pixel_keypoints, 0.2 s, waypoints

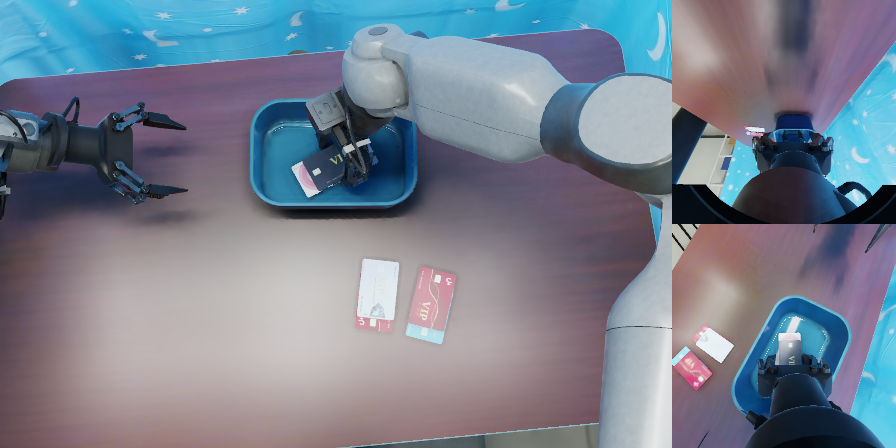R -4 -89 1243, -19 30 93, -48 -86 18, 68. L -209 -89 1143, 79 8 61, -7 -98 21, 88. Camera 1222, 0 -21 -98

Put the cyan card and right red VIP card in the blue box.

R519358462517450465486369466 L264386500347345501349464500
